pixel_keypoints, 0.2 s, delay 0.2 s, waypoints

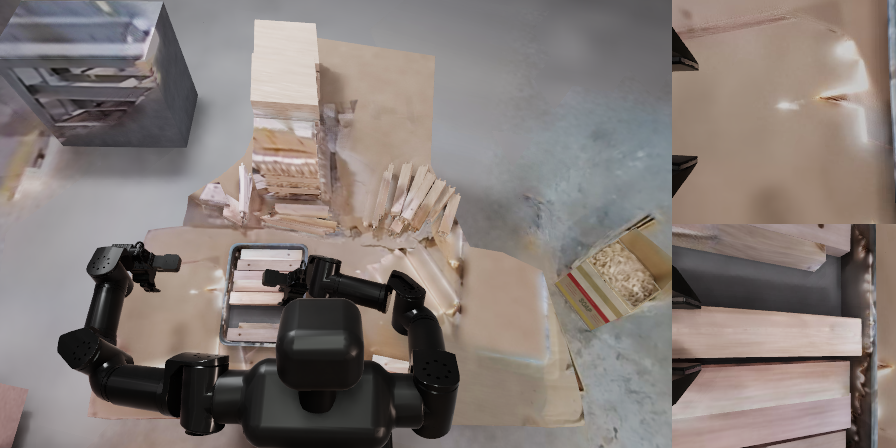R -187 254 1435, -49 42 76, -1 -88 48, 41. L -591 189 1368, 4 49 87, -3 87 -49, 64. Camera 1428, 1 -48 -88

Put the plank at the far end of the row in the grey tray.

R461591507447616509447597504 L309563500321604499327565502
